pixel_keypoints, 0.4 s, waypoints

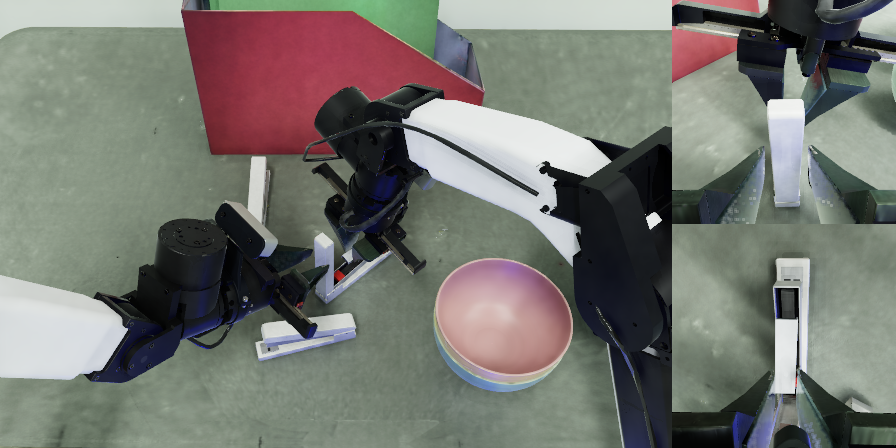R 21 33 782, -17 54 83, 64 70 -33, 12. L -27 46 733, 69 -21 70, 65 59 -47, 27. Camera 691, 0 -62 -78

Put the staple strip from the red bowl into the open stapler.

R539457508513532505523548510 L394603500488576501465543498
